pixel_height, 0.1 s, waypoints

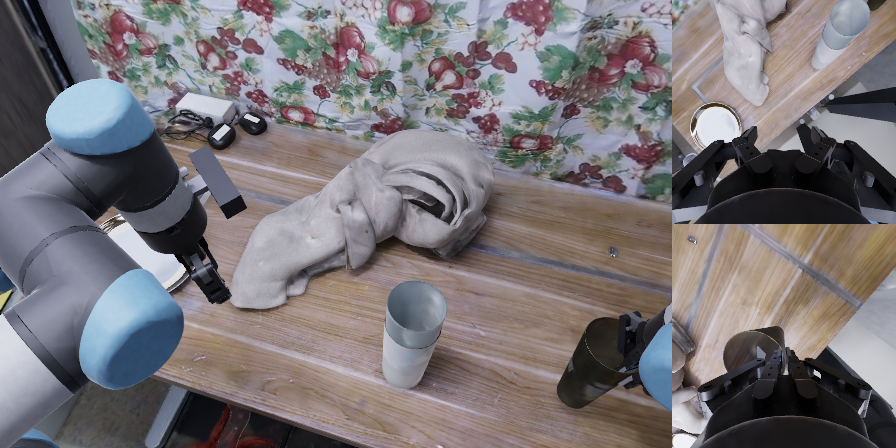R 406 672 300, -4 100 9, 28 10 -96, 5. L -169 554 393, 13 98 13, 53 4 -85, 85. Camera 873, 0 76 65, 100 0 0

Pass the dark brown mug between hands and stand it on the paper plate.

R599323270499500499495 L228256327515494481500
